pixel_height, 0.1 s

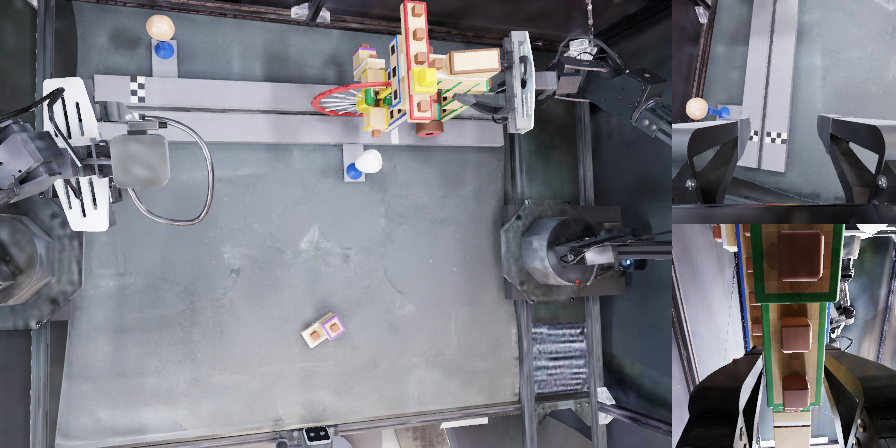R 378 660 268, -98 21 -6, 6 0 -100, 31. L -76 622 133, 50 81 31, 13 28 -95, 50. Camera 870, 27 96 7, 96 -27 0

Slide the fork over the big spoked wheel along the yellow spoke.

R458083203500501499469 L134146248500500500501
